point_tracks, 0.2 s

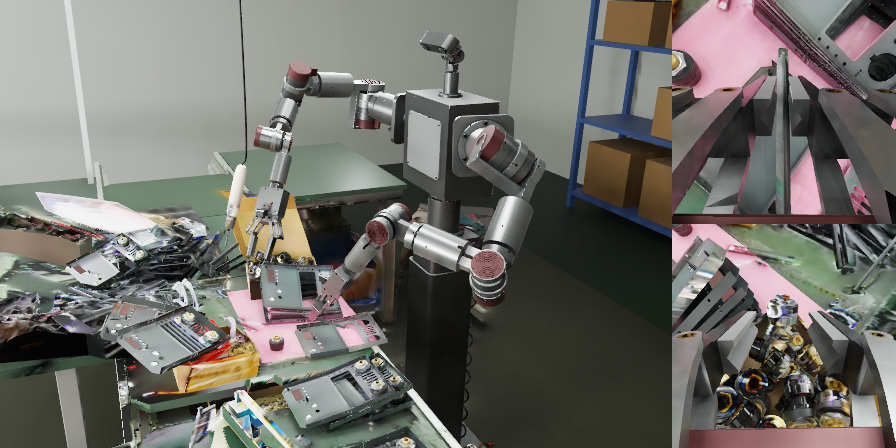R -225 89 1959, -22 96 -19, -88 -12 45, 46. L -52 233 1745, -43 62 66, 58 -36 73, 10. Camera 880, 0 -94 -34
0: (269.0, 215.2, 1.981)
1: (268.6, 256.0, 1.944)
2: (249.7, 252.9, 1.974)
10: (335.9, 287.6, 1.666)
11: (319.6, 310.8, 1.755)
12: (312.6, 316.0, 1.734)

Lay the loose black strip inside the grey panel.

0: (268.6, 216.1, 1.981)
1: (268.1, 256.8, 1.943)
2: (249.4, 253.8, 1.972)
10: (336.9, 288.4, 1.666)
11: (319.3, 312.1, 1.752)
12: (314.7, 315.7, 1.738)
